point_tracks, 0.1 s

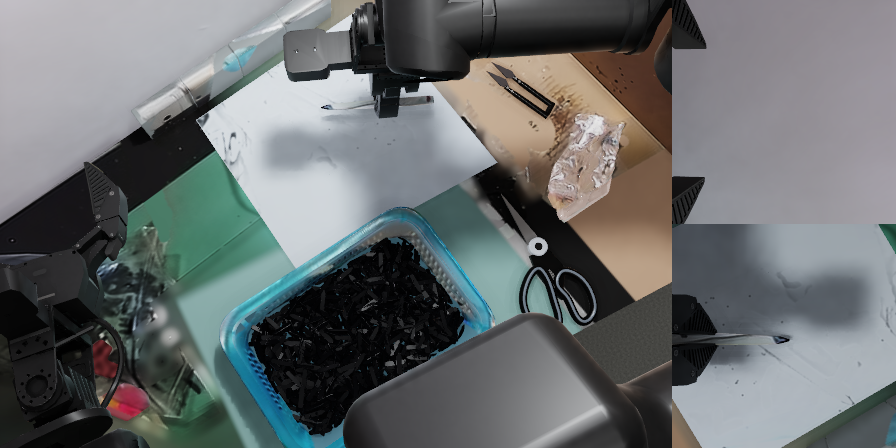R 65 -166 1011, 0 19 98, -9 -98 19, 8. L -315 -54 792, -30 -83 47, 95 -31 7, 108. Camera 1010, 0 -19 -98
0: (390.4, 65.2, 0.893)
1: (385.1, 110.4, 1.008)
2: (383.1, 90.9, 1.013)
10: (49.9, 270.3, 0.736)
11: (95.2, 154.2, 0.796)
12: (-23.4, 190.7, 0.788)

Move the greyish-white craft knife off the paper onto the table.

0: (414.8, 49.8, 0.893)
1: (404.4, 93.8, 1.009)
2: (407.1, 80.0, 1.012)
